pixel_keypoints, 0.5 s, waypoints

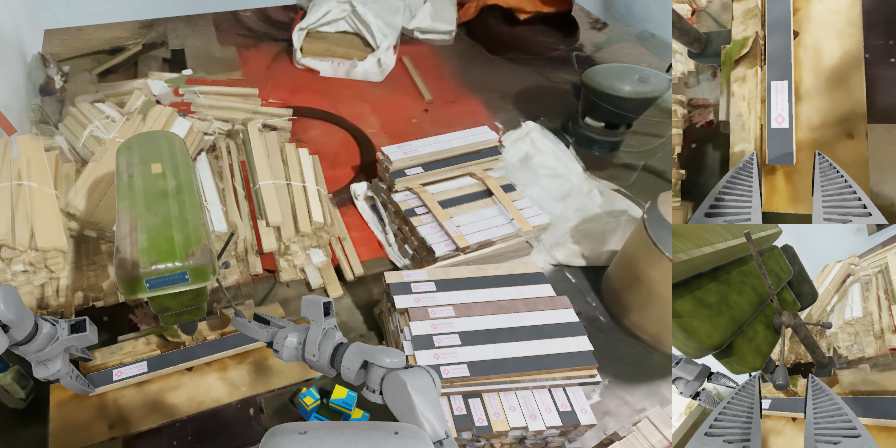R -186 203 1063, -81 -16 57, 57 2 82, 56. L -549 331 1108, 7 57 82, 33 76 -56, 66. Camera 1355, 3 -71 -70

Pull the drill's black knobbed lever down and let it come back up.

R463672486406652484433643490 L225695500254753498252695502
